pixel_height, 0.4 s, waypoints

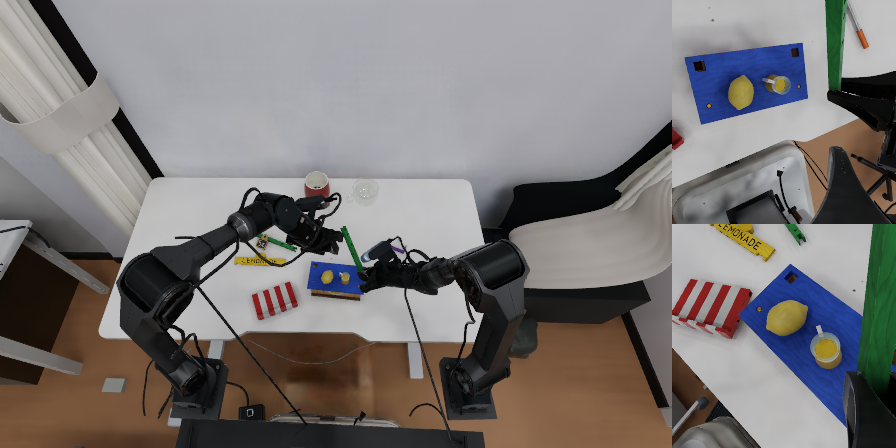R 70 928 410, -59 72 36, 71 26 65, 11. L -22 789 413, 48 88 5, 87 -46 -19, 29. Camera 1090, -1 85 52, 100 1 0

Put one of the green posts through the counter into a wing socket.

R354278194507477523489 L329249303500500500501
